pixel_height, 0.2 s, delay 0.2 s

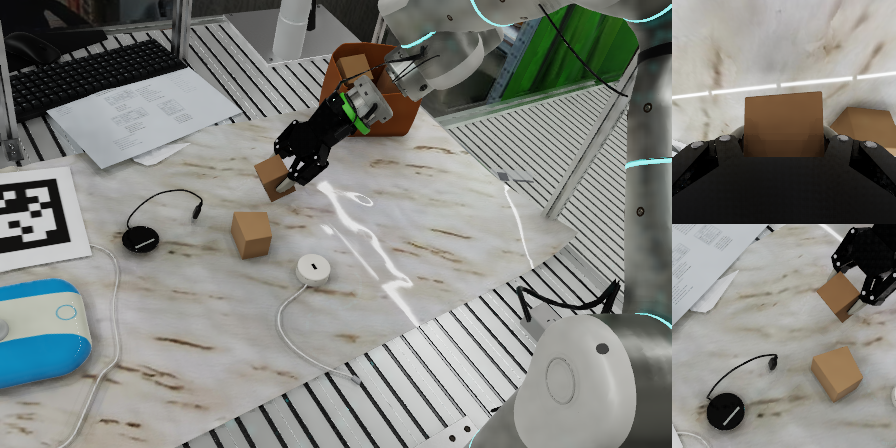R 61 770 873, -56 79 -27, 41 -2 -91, 56. Camera 831, 16 70 70, 97 -23 0

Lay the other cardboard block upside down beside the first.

R278185065517494470460
